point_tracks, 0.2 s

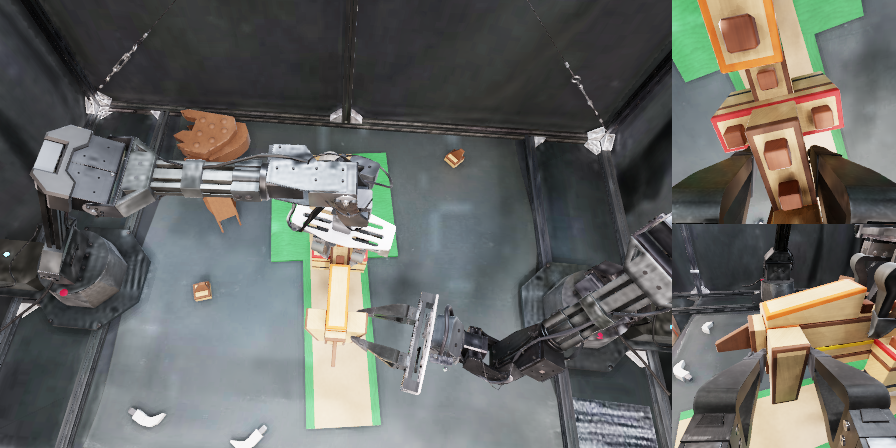R 39 160 709, -96 -24 13, 27 -88 40, 33. L 6 54 751, -3 45 89, 96 27 -10, 34. Camera 867, 1 -44 -90
0: (436.4, 346.9, 0.694)
1: (356.4, 342.6, 0.699)
2: (364.8, 310.1, 0.720)
10: (342.9, 223.8, 0.644)
11: (355.4, 260.7, 0.749)
12: (324.2, 251.7, 0.754)

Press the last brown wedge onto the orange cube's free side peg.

0: (432.7, 346.9, 0.694)
1: (355.5, 332.1, 0.704)
2: (358.7, 319.8, 0.712)
10: (342.5, 222.0, 0.648)
11: (344.7, 255.8, 0.754)
12: (333.2, 252.6, 0.756)
